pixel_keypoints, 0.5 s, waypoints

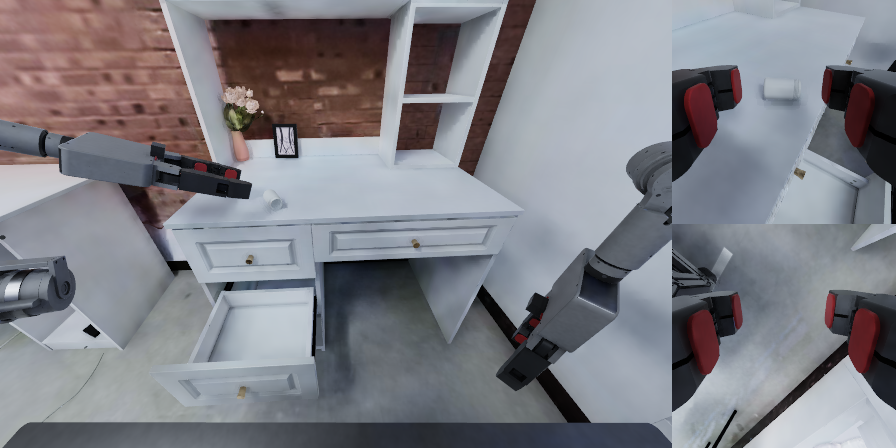R 430 319 521, -2 83 56, 74 -37 56, 106. L -256 -111 578, 78 9 61, 50 48 -72, 106. Base. Camera 317, -1 -83 -56

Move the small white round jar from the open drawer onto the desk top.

R707658500671729500686673500 L333405448396436456389414454 B500500500
